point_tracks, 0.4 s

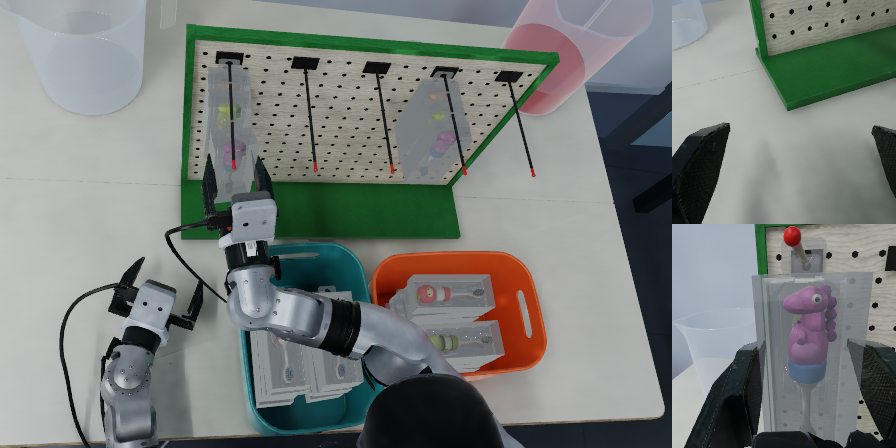R -123 -74 783, -18 -96 20, 95 -12 29, 48. L -239 73 943, 17 -74 65, 91 37 17, 82. Camera 978, 23 -40 -89
0: (248.5, 259.5, 0.760)
1: (203.9, 164.3, 0.773)
2: (260.9, 158.9, 0.793)
10: (138.9, 346.7, 0.865)
11: (203.5, 287.4, 0.952)
12: (135.3, 262.2, 0.934)

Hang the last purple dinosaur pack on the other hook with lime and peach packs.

0: (248.5, 260.2, 0.759)
1: (218.3, 163.4, 0.777)
2: (246.0, 160.6, 0.786)
10: (139.0, 346.7, 0.865)
11: (203.5, 287.4, 0.952)
12: (135.3, 262.1, 0.934)
